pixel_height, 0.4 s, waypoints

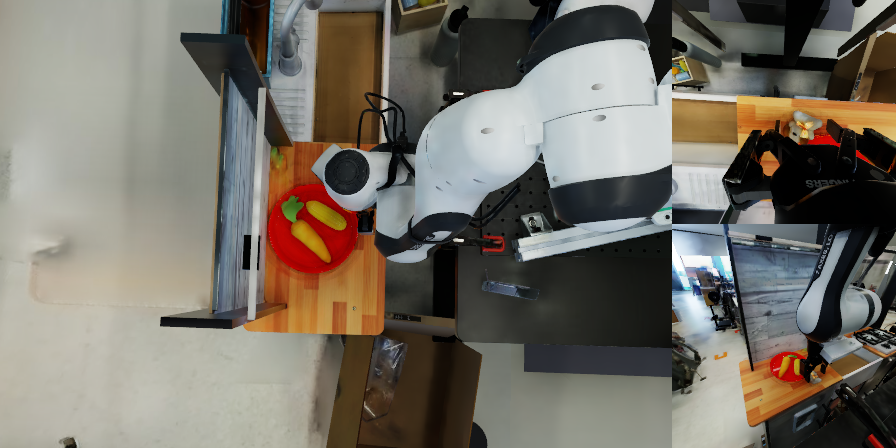R 66 1244 156, 14 99 0, 5 -1 -100, 79. Camera 1275, 0 100 9, 100 0 0

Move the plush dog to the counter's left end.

R367203021499501502499
